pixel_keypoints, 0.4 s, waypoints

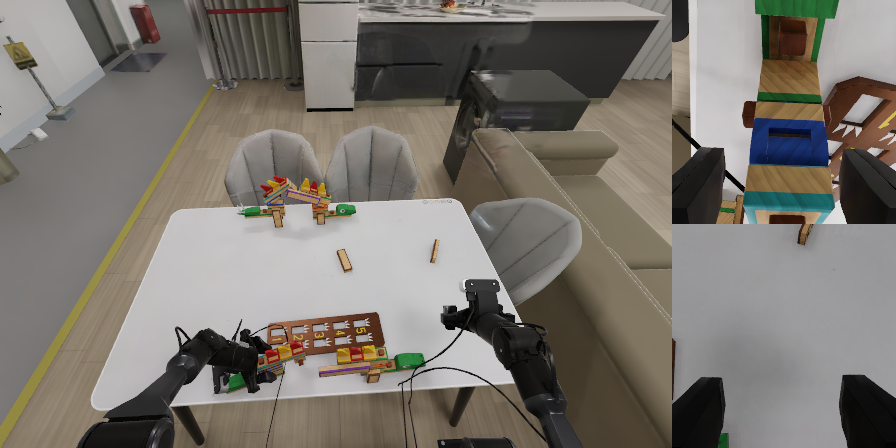R 308 209 731, 0 3 100, 100 -1 0, 60. L -178 369 801, 48 48 73, -33 -67 66, 60. Camera 907, 0 -69 -72

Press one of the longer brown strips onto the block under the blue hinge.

R651652499609629500645629500 L401697503431688499435729506
